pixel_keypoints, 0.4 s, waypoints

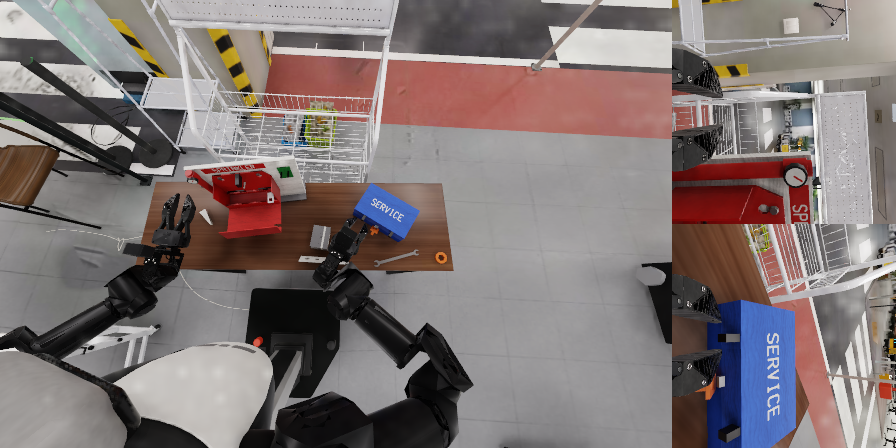R 86 -4 763, 46 -57 68, 84 52 -13, 29. L -507 -88 694, 9 -97 22, 99 10 4, 29. Camera 854, 0 -26 -97

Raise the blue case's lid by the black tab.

R512524520524490515529496519 L339513500355461500343459500
